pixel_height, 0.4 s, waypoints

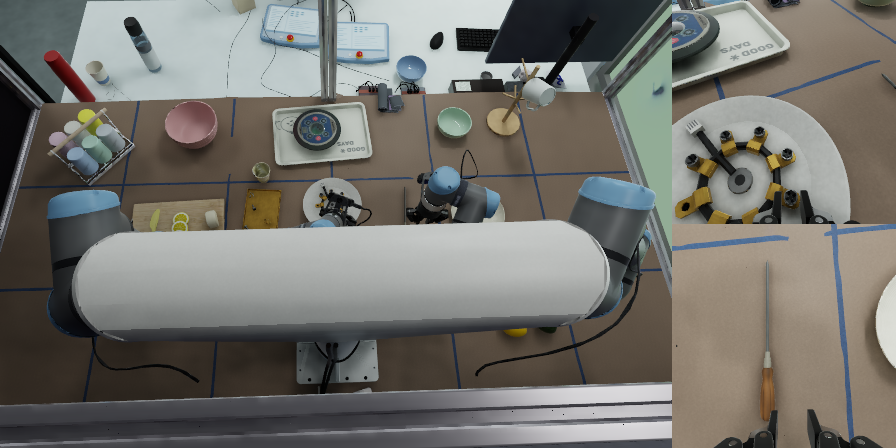R 304 1296 529, 0 100 0, 100 0 -5, 30. L 38 1382 597, 23 80 56, 92 0 -38, 19. Camera 1438, 1 93 37, 100 -1 0

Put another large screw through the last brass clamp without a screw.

R422222141500500500499 L342211083500499500499
